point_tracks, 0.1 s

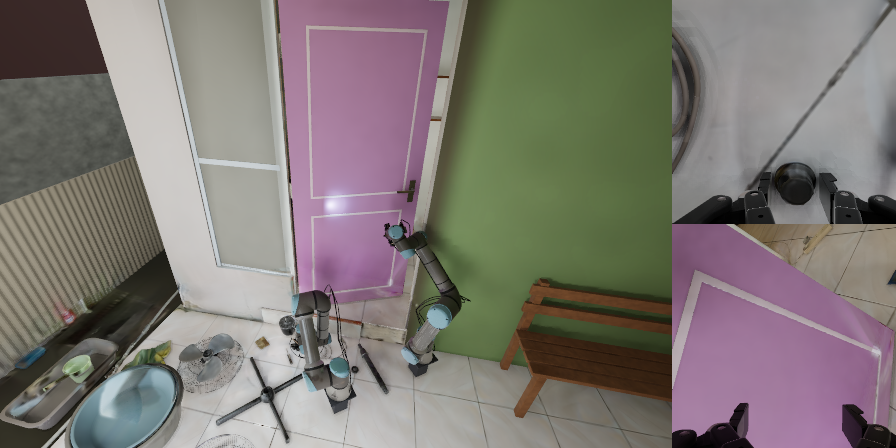R 331 76 1895, 3 12 99, 27 95 -12, 79. L -271 931 2233, -12 73 67, -91 19 -36, 43. Camera 1932, 2 -87 -50
0: (391.0, 234.3, 1.776)
1: (385.9, 228.5, 1.901)
2: (390.4, 243.4, 1.889)
10: (300.4, 340.8, 2.152)
11: (295.8, 349.7, 2.222)
12: (303.8, 346.9, 2.245)

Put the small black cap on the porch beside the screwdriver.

0: (388.6, 223.3, 1.773)
1: (385.8, 217.7, 1.892)
2: (390.1, 227.8, 1.891)
10: (300.5, 339.0, 2.143)
11: (293.1, 348.9, 2.205)
12: (306.4, 344.2, 2.243)
